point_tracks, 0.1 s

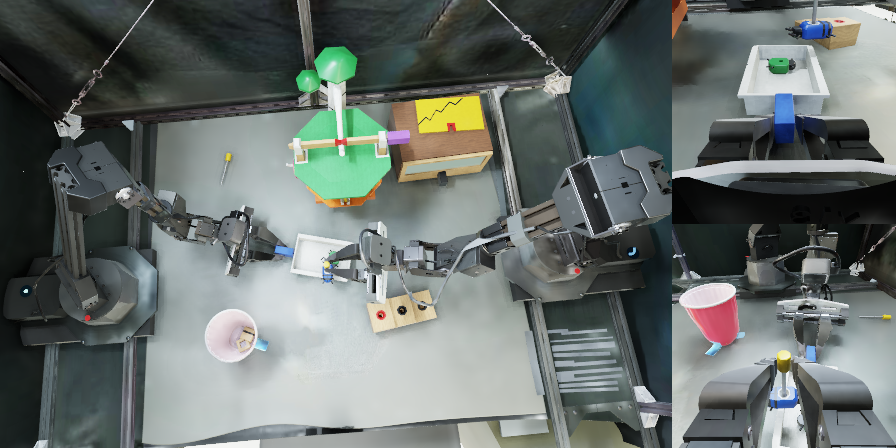R -12 81 913, -94 6 34, 4 -95 29, 11. L -120 60 1031, 94 26 24, -19 94 -29, 16. Camera 1019, -1 -28 -96
0: (390.2, 263.4, 0.872)
1: (329.7, 273.3, 0.908)
2: (330.4, 257.7, 0.918)
10: (227.5, 237.5, 1.002)
11: (279.7, 259.0, 1.025)
12: (283.3, 243.5, 1.036)

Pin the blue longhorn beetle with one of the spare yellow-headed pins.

0: (408.5, 268.4, 0.852)
1: (346.4, 282.6, 0.883)
2: (345.5, 272.2, 0.889)
10: (227.5, 237.5, 1.002)
11: (280.5, 255.5, 1.028)
12: (282.5, 246.9, 1.033)
